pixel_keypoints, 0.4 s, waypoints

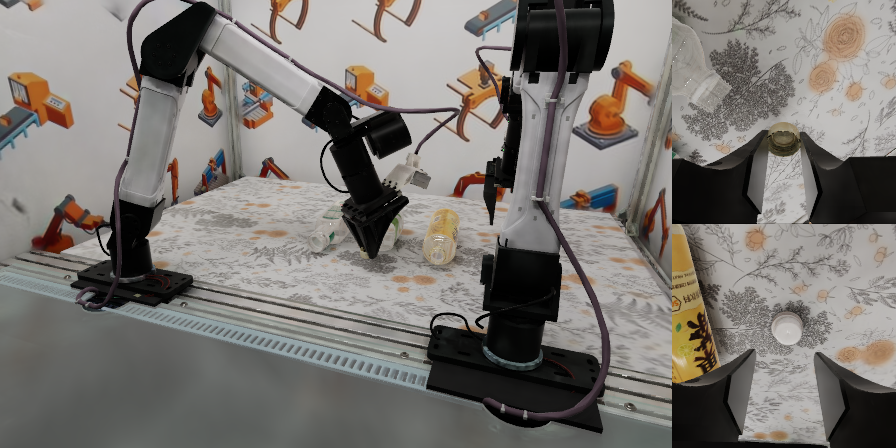R 333 -11 831, 10 78 62, 95 12 -30, 55. L 63 42 781, 41 81 41, 38 26 -89, 29. Camera 358, 0 -94 -34

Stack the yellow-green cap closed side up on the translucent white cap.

R671394418621434458659448488 L491408547546468514533480504
